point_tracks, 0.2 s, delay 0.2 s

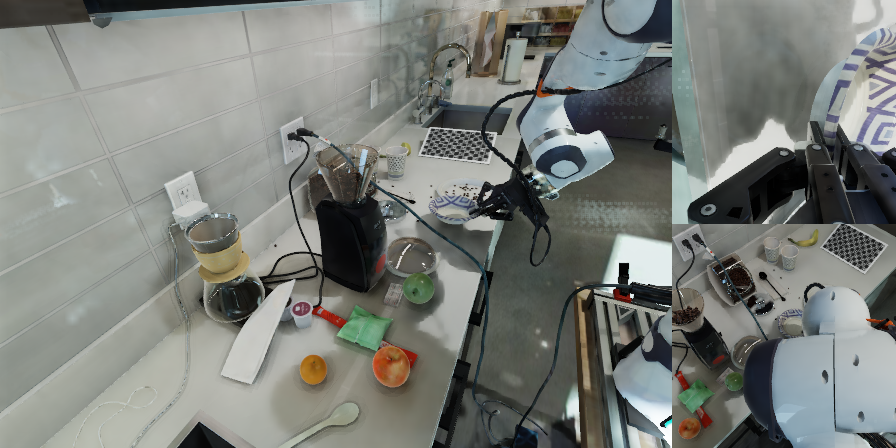R 409 -32 991, -56 42 71, -65 -76 -7, 11. Camera 609, -6 -83 -55
0: (513.2, 193.4, 0.906)
1: (478.2, 217.2, 0.992)
2: (471.7, 209.2, 0.990)

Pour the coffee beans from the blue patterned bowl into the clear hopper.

0: (506.2, 205.1, 0.926)
1: (471.6, 226.8, 1.011)
2: (465.4, 219.1, 1.008)
